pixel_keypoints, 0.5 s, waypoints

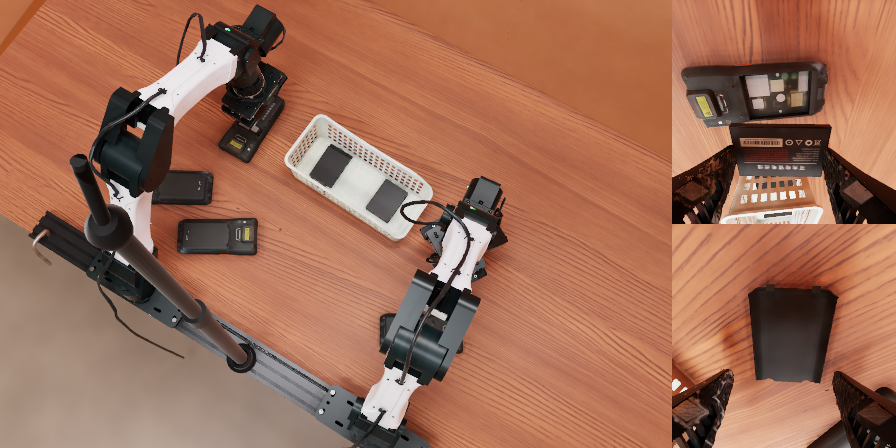R 211 66 1399, -1 26 97, 46 86 -23, 78. L -142 -225 1427, 13 25 96, 56 -82 14, 72. Camera 1394, 0 -28 -96

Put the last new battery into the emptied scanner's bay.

R620533505597523505624594502 L415281528435297528412349524
